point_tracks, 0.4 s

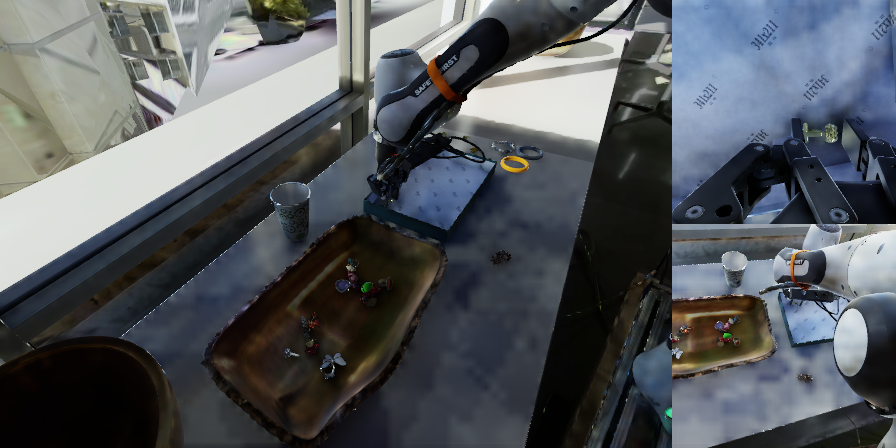R 135 -66 911, 5 75 65, -75 46 -47, 35. Camera 574, -4 -75 -66
0: (391.7, 156.4, 0.832)
1: (396.5, 193.4, 0.924)
2: (381.8, 202.6, 0.898)

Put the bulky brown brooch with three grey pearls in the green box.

0: (396.7, 135.0, 0.790)
1: (401.1, 176.2, 0.881)
2: (385.8, 185.2, 0.855)
